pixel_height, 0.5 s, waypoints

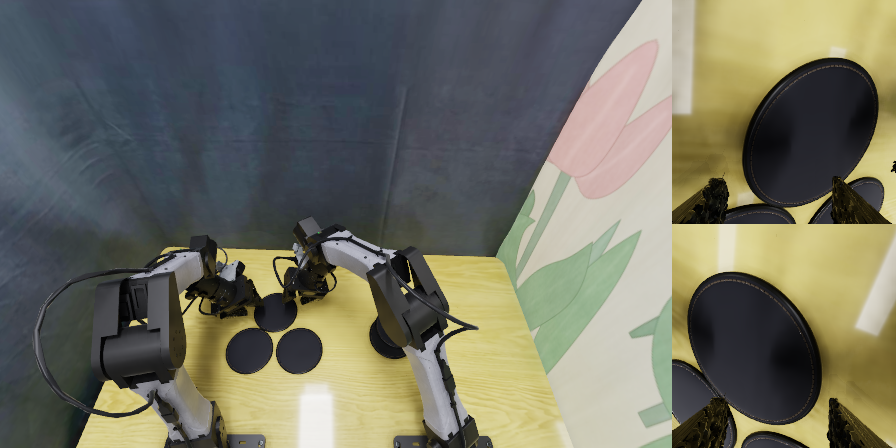R -100 773 446, -47 87 -12, 85 49 21, 51. L -205 774 425, 48 87 13, 84 -50 21, 52. Camera 816, 1 74 68, 100 -1 0

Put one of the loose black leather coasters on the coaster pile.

R294299045499500500501 L252308041497500500499
